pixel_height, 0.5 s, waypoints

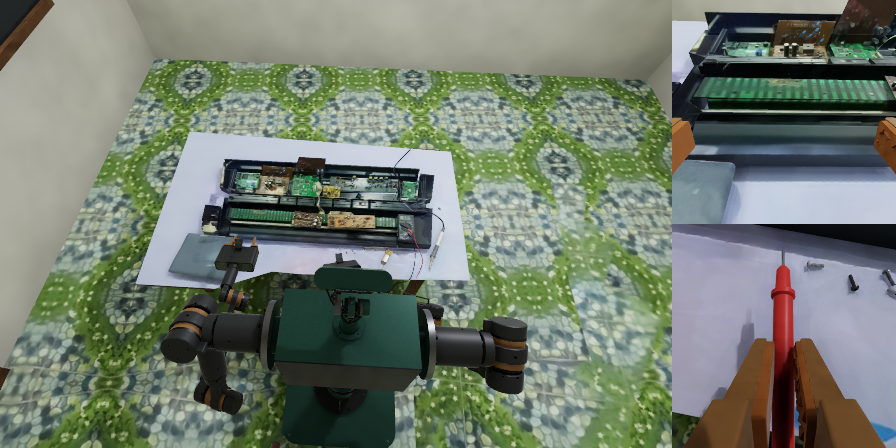R 17 1369 584, -12 78 62, 99 2 17, 7. L -360 1260 639, 7 34 94, 100 -2 -7, 72. Camera 1418, 0 87 49, 100 -1 0

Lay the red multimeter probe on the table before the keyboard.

R312265025502470500493 L245240158
